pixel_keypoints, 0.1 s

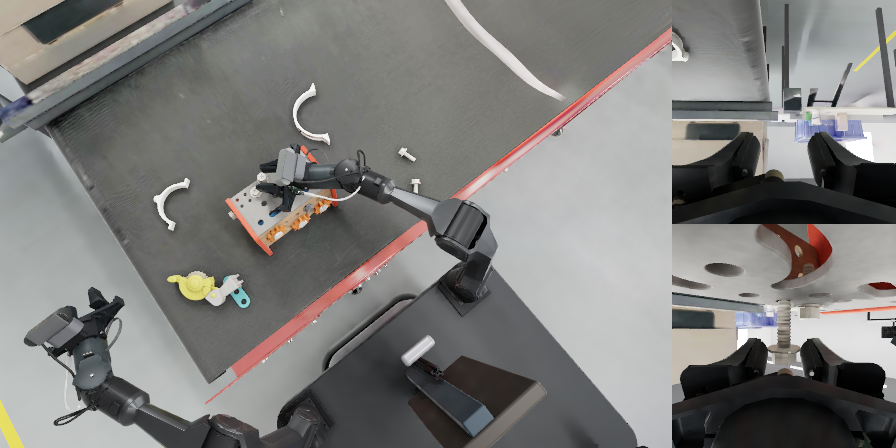R -172 -111 870, -93 -3 37, -12 97 -23, 29. L -553 173 790, -56 -53 63, -77 62 -16, 38. Camera 1021, 1 -23 -97

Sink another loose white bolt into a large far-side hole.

R472430509428428506426439513 L256679500236632499261604501
